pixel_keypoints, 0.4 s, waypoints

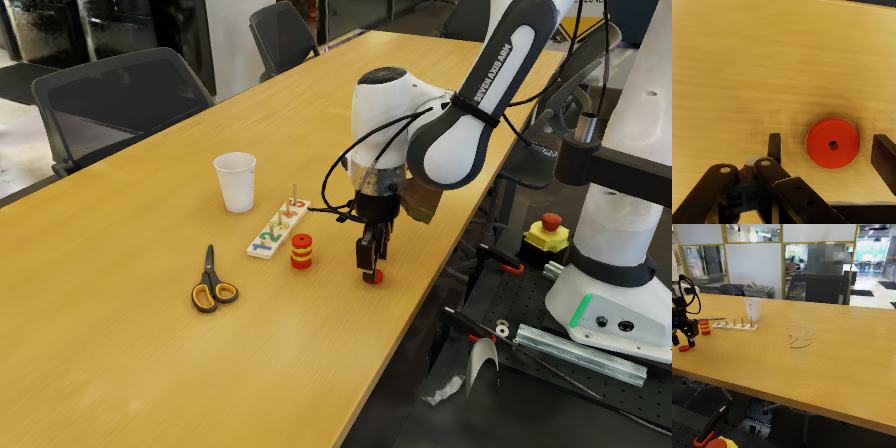R 70 75 919, 2 83 56, -36 52 -77, 64. Camera 587, 0 -84 -54

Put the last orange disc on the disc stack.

R540488504545552504530595499
